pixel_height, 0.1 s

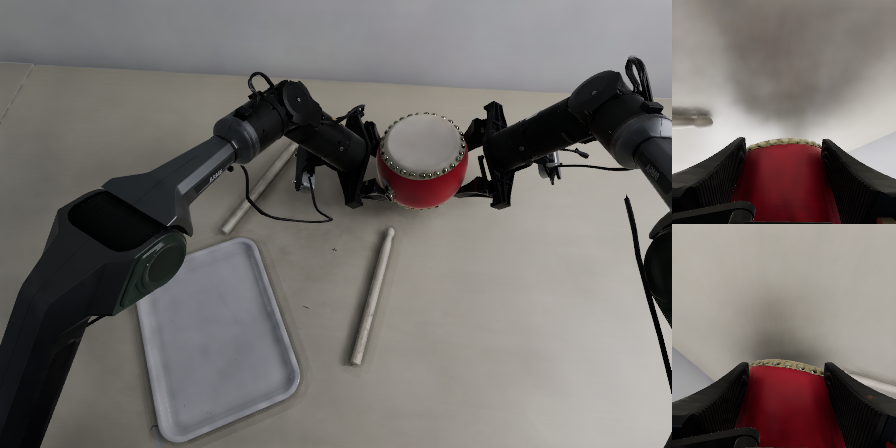R 202 545 392, -52 83 19, -6 19 -98, 68. L 74 563 398, 66 75 7, 4 -12 99, 70. Camera 619, 0 88 48, 100 0 0

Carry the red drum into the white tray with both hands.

R460170074500499502499 L384170073502501497499
